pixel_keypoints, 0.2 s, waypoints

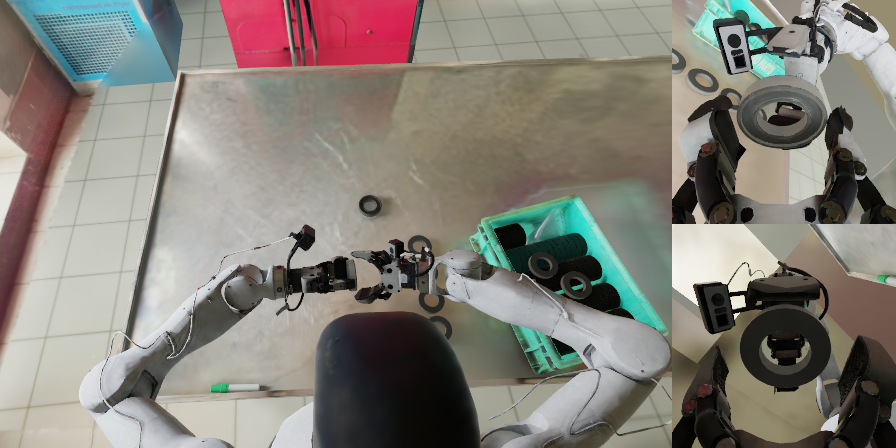R 41 120 916, -97 2 26, 9 95 29, 102. L 33 121 915, 99 -10 5, 7 28 -96, 76. Camera 1096, -1 -47 -88

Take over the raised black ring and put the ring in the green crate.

R569576500515541500519608498 L463583499516587508512566490
